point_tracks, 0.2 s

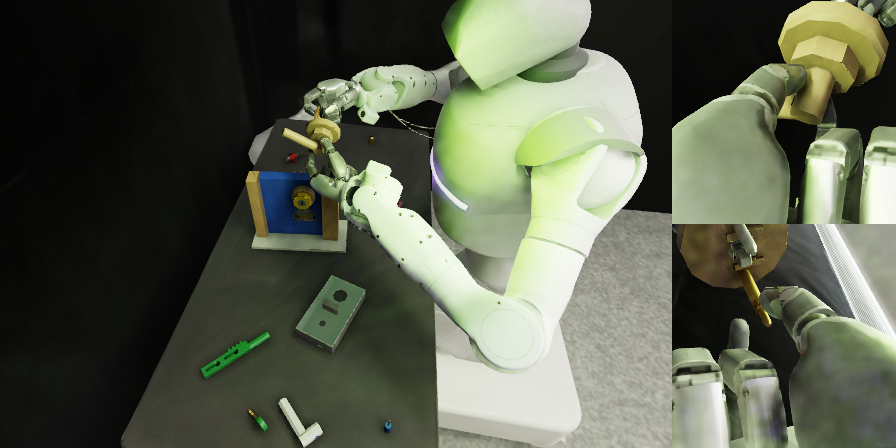R -37 -261 910, -26 71 -66, 93 2 -36, 21, tips -49 -75 197, -46 -102 195, -29 -73 101, -9 -76 96, 11 -84 87. L -38 -180 870, -18 -94 30, -41 35 85, 19, tips -43 83 193, -44 111 194, -23 80 98, -2 81 92, 15 86 84. Camera 826, 0 -70 -72
0: (334.0, 87.8, 0.989)
1: (312.3, 113.0, 0.918)
2: (328.3, 111.5, 0.903)
3: (-0.049, -0.075, 0.197)
4: (-0.046, -0.102, 0.195)
5: (-0.029, -0.073, 0.101)
6: (-0.009, -0.076, 0.096)
7: (0.011, -0.084, 0.087)
10: (328.4, 192.3, 0.834)
11: (316.1, 147.7, 0.887)
12: (322.4, 138.7, 0.854)
13: (-0.043, 0.083, 0.193)
14: (-0.044, 0.111, 0.194)
15: (-0.023, 0.080, 0.098)
16: (-0.002, 0.081, 0.092)
17: (0.015, 0.086, 0.084)

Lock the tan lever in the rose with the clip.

0: (335.2, 85.6, 0.998)
1: (312.0, 110.5, 0.928)
2: (331.5, 108.4, 0.909)
3: (-0.051, -0.072, 0.199)
4: (-0.047, -0.106, 0.197)
10: (328.4, 192.3, 0.834)
11: (317.6, 145.6, 0.879)
12: (320.9, 140.9, 0.862)
13: (-0.043, 0.082, 0.193)
